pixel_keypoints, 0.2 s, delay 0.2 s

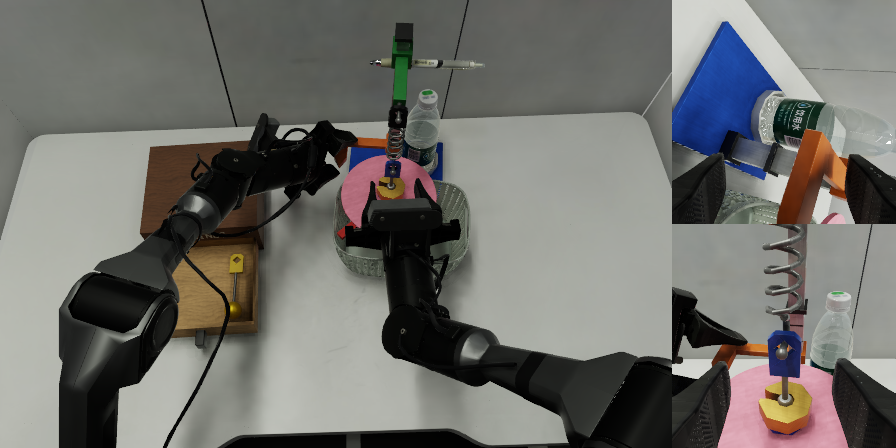R 81 -44 772, -5 -78 62, 100 -6 0, 51. L 5 -112 921, 68 -23 69, 40 -67 -63, 61. Camera 880, -3 -48 -88

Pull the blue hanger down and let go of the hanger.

R567522536530422533584419533 L445411489513361487491421492
